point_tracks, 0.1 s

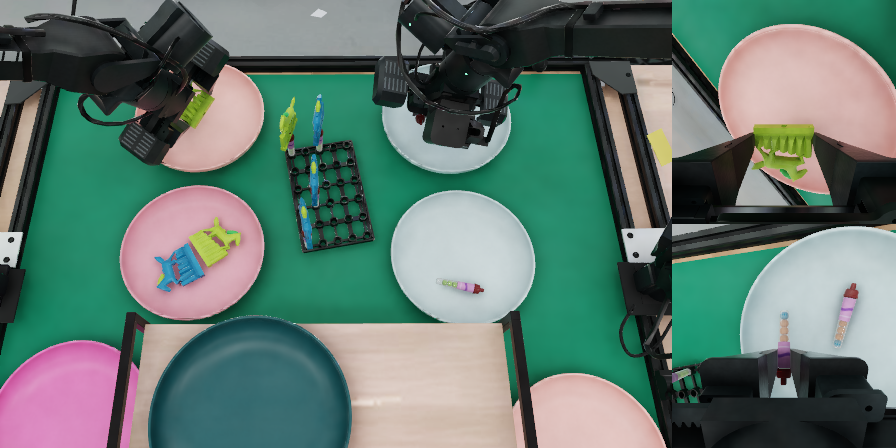R 126 -168 822, -24 16 96, 97 14 22, 10. L -206 -171 820, 16 -3 99, -58 81 12, 54. Camera 749, 0 -39 -92
0: (457.5, 76.7, 0.707)
1: (411.5, 108.3, 0.818)
2: (430.5, 112.0, 0.825)
10: (157.2, 91.2, 0.701)
11: (182.6, 129.0, 0.824)
12: (209.9, 87.3, 0.815)

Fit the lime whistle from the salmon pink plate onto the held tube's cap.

0: (456.2, 72.4, 0.701)
1: (410.0, 107.9, 0.811)
2: (422.4, 112.1, 0.816)
10: (155.5, 99.1, 0.695)
11: (193.6, 115.5, 0.815)
12: (207.0, 97.8, 0.807)
